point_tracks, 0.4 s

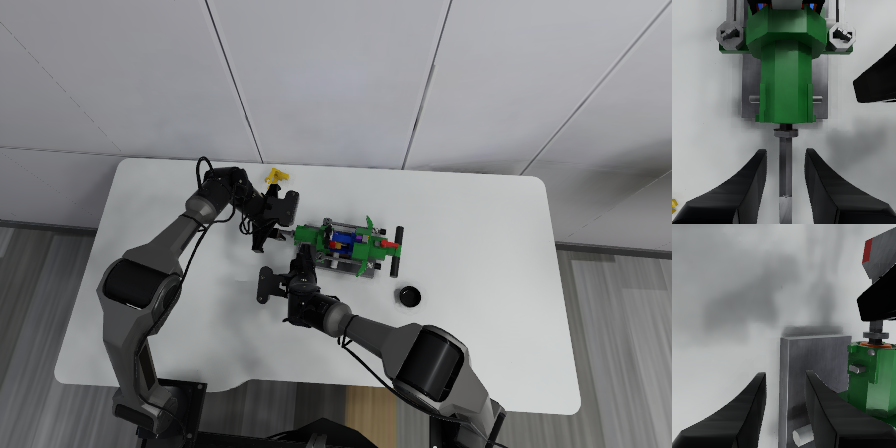R -83 111 912, -11 -15 98, 13 -98 -13, 29. L -129 16 930, 35 43 83, -19 90 -38, 31. Camera 958, -1 -38 -92
0: (301.7, 286.8, 0.794)
1: (299.2, 281.3, 0.916)
2: (301.7, 261.0, 0.909)
10: (255.8, 207.4, 0.830)
11: (279.5, 240.5, 0.920)
12: (284.7, 221.0, 0.940)

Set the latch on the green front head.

0: (301.9, 286.9, 0.795)
1: (299.3, 281.5, 0.916)
2: (301.8, 261.0, 0.909)
10: (245.3, 206.1, 0.831)
11: (270.0, 239.3, 0.921)
12: (275.2, 219.3, 0.941)
